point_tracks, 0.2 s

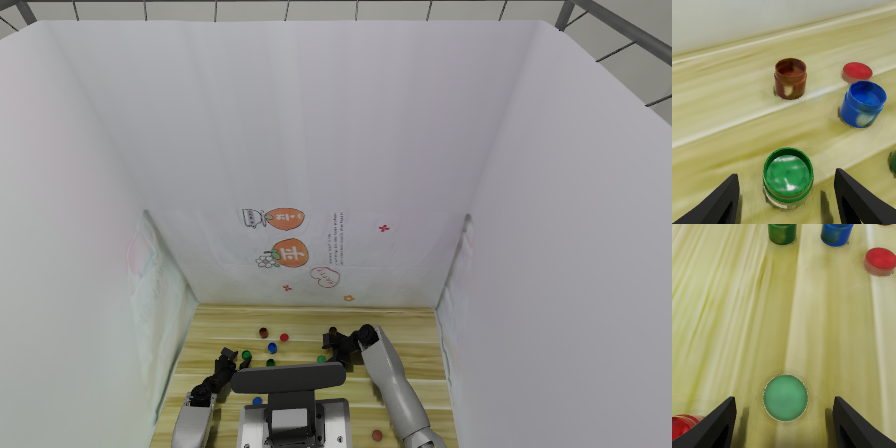R -39 490 1310, -76 49 44, -7 -72 69, 59. L -349 498 1314, 41 -30 86, 90 31 -32, 58. Camera 1332, -1 -69 -72
0: (350.6, 344.7, 1.258)
1: (326.2, 366.3, 1.283)
2: (325.1, 345.4, 1.337)
10: (220.2, 379.2, 1.211)
11: (251.0, 361.9, 1.302)
12: (234.1, 352.9, 1.327)

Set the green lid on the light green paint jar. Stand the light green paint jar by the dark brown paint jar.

0: (348.9, 346.5, 1.266)
1: (324.4, 366.9, 1.293)
2: (323.6, 347.4, 1.344)
10: (222.3, 378.8, 1.222)
11: (252.2, 361.3, 1.314)
12: (236.1, 353.0, 1.337)
